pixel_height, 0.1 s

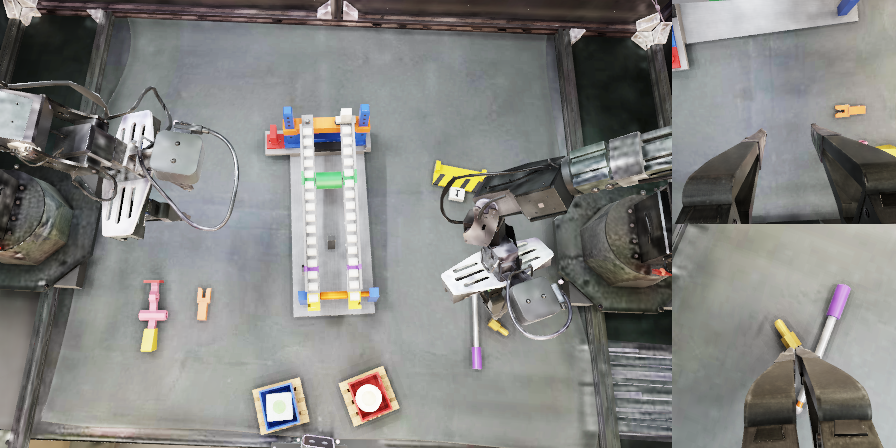R 250 737 89, 24 79 -56, -93 3 -37, 0. L -192 611 217, 40 91 -2, -3 -1 -100, 35. Camera 784, 1 96 29, 100 -1 0

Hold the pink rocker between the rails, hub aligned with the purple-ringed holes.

R495311049500500501500 L184201173500500500501
